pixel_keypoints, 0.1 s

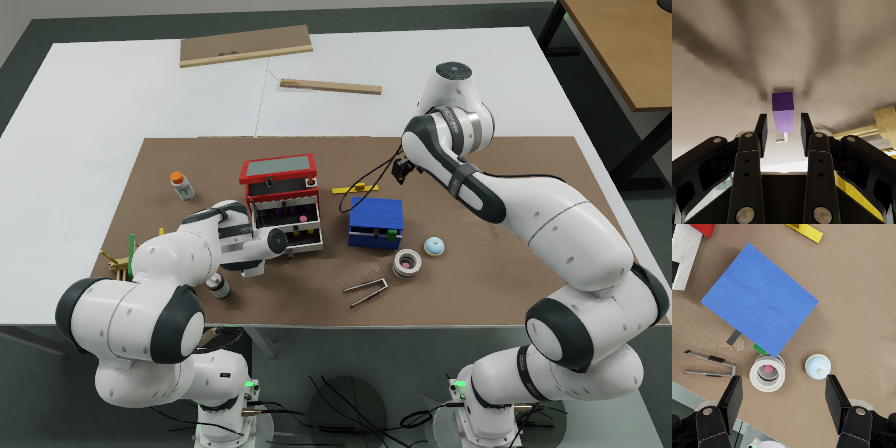R 202 -132 1007, -6 47 88, 83 -46 30, 68. L -367 93 1229, -62 14 77, -46 73 -50, 34. Camera 1130, -1 -51 -86

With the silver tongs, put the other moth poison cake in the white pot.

R585434521560483513578456524 L406537498385553496396530500
